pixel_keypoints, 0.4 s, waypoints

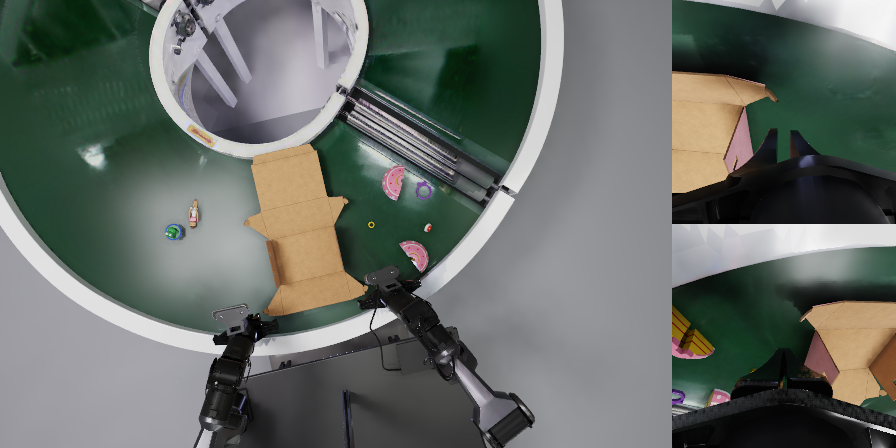R 113 152 1080, -27 -19 94, -92 33 -20, 0. L -208 243 1064, -2 -36 93, -97 25 7, 9. Camera 1189, 1 -4 -100

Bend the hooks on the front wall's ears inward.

R561608520545586519538590519 L412683524419642523427639522
